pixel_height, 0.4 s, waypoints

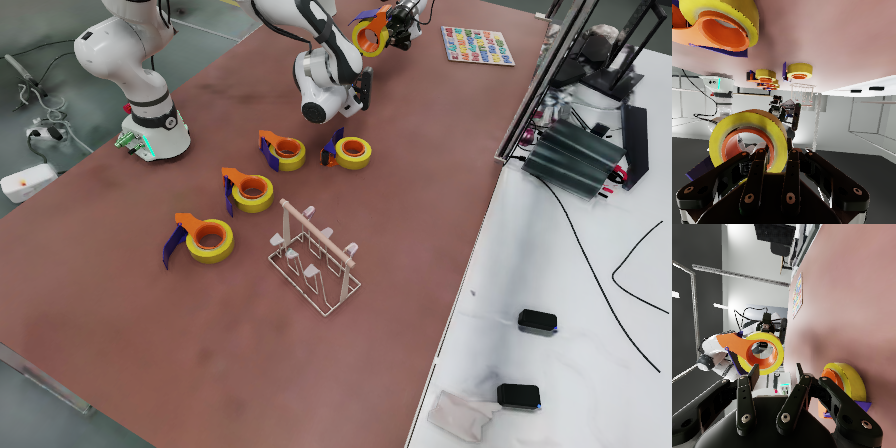R 115 671 1145, 41 13 90, 4 99 -16, 64. L 199 638 1240, -45 5 -89, 89 7 -45, 27. Camera 873, 5 80 60, 100 -6 0

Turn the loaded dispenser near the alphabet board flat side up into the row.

R364057211519501505501 L387037253496495504473
